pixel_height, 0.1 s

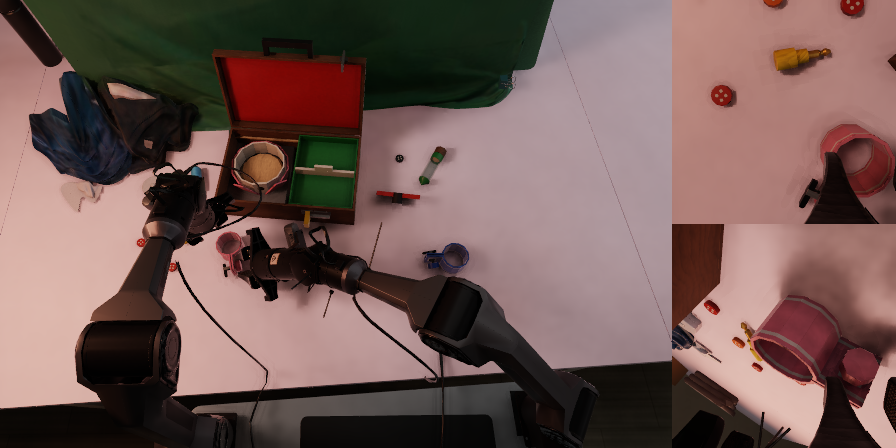R -210 860 305, -71 67 22, 23 51 -83, 29. L -274 798 358, -12 98 16, 74 -2 67, 33. Camera 903, -2 91 42, 100 2 0

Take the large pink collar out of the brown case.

R255262060498499501499 L214211109506504508499
